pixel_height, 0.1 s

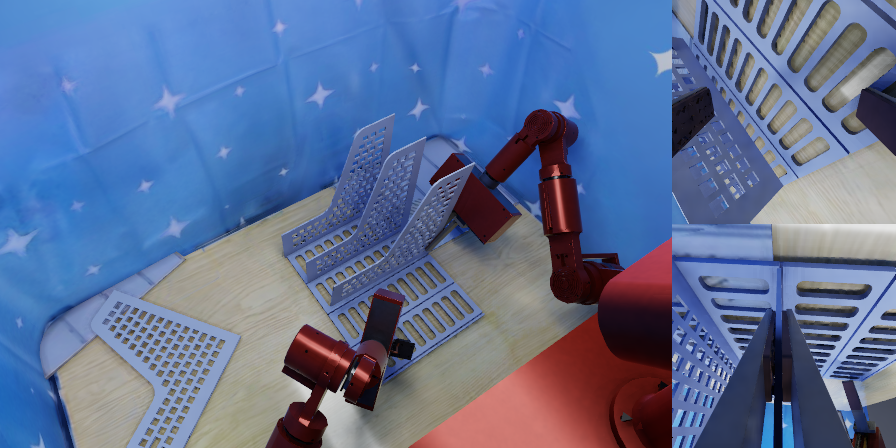R 188 793 556, -51 83 -22, 53 10 -84, 3. L 87 793 371, 20 79 58, -26 61 -75, 94. Camera 852, 0 79 61, 100 0 0

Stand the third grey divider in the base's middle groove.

R429245057499500499497 L386330055500500500500
